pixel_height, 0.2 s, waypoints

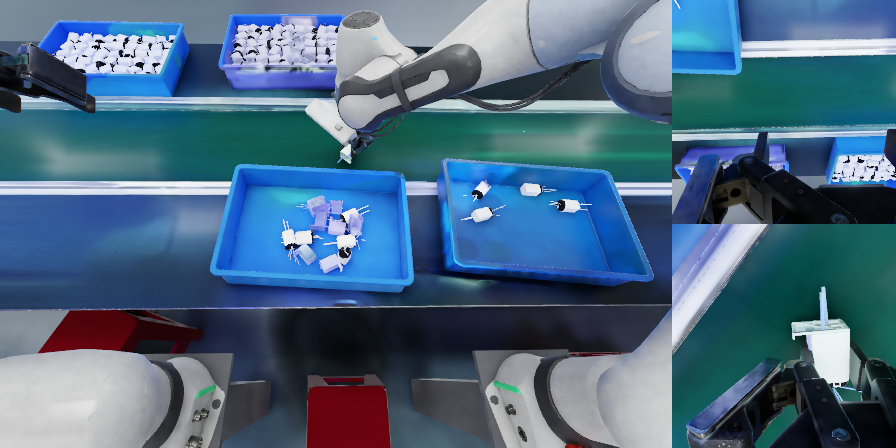R 51 634 562, 0 100 1, -68 0 73, 30. L -351 269 305, -2 90 44, -100 -2 -2, 88. Camera 655, 2 89 46, 100 -2 0

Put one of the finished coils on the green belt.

R349151020500500500471
